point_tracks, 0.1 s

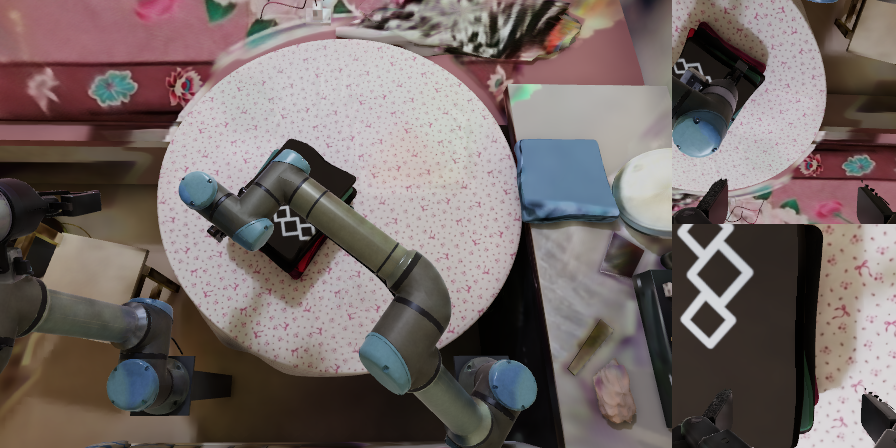R -255 -10 1178, 5 19 98, -60 79 -12, 88. L -409 -40 676, -1 -16 99, -100 0 -1, 88. Camera 1355, 2 -34 -94
0: (226.6, 210.2, 1.060)
1: (252.5, 204.3, 1.185)
2: (227.1, 236.3, 1.171)
10: (12.0, 207.9, 0.558)
11: (32.1, 198.0, 0.676)
12: (103.2, 197.8, 0.677)

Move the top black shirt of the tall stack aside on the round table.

0: (228.7, 212.9, 1.109)
1: (254.6, 207.7, 1.232)
2: (230.5, 238.6, 1.219)
